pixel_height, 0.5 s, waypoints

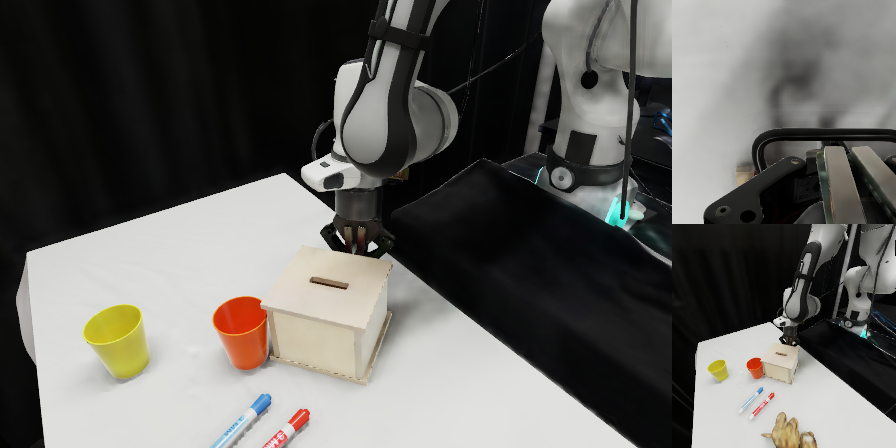R 13 489 599, -5 99 -14, 94 0 -34, 0. Camera 527, -3 54 84, 100 5 0

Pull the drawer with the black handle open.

R366255039510500496501
